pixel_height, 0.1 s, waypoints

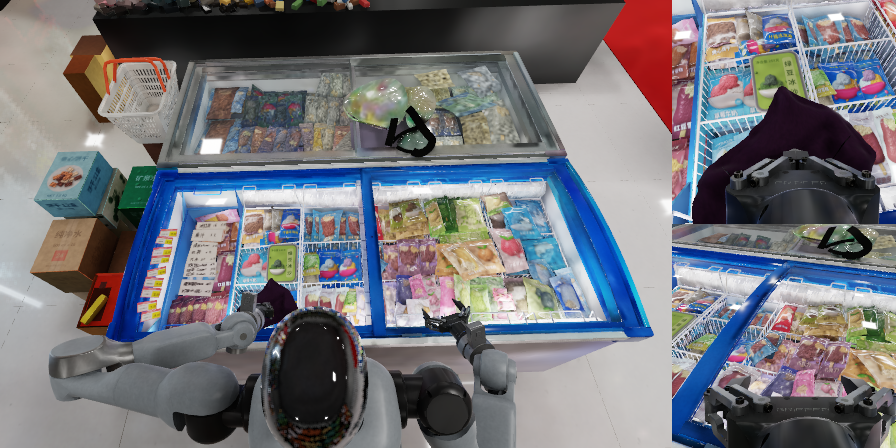R 303 1117 399, -23 57 79, 95 -2 30, 102. L -257 1219 439, 8 83 56, 99 -1 -13, 0. Camera 1480, -1 85 53, 100 2 0

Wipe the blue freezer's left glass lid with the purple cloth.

L261307250498505501500
